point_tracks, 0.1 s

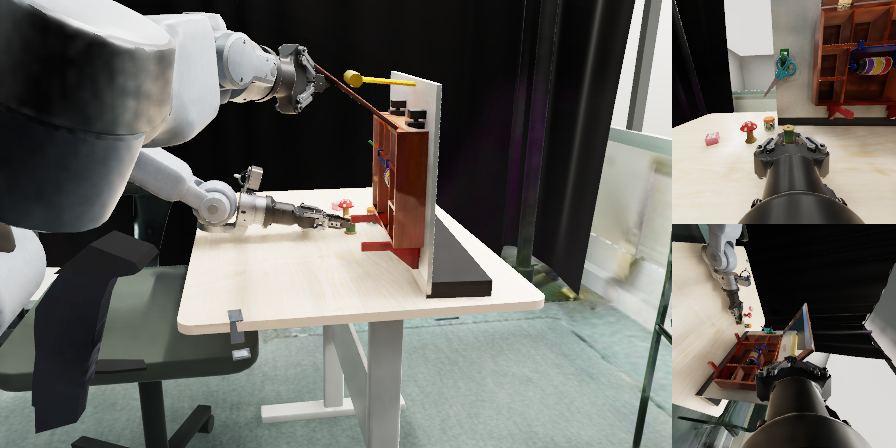R -16 -213 899, 46 -13 88, 6 -98 -18, 0. L 28 -1 1291, 97 14 21, 16 30 -94, 22. Camera 406, 0 -95 -30
0: (283.6, 78.2, 0.794)
1: (325.3, 91.7, 0.901)
2: (326.0, 78.4, 0.898)
10: (295.4, 215.6, 1.266)
11: (350.6, 226.4, 1.271)
12: (347.1, 220.8, 1.311)

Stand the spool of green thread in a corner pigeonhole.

10: (294.4, 204.1, 1.255)
11: (349.5, 214.5, 1.267)
12: (347.2, 210.9, 1.293)
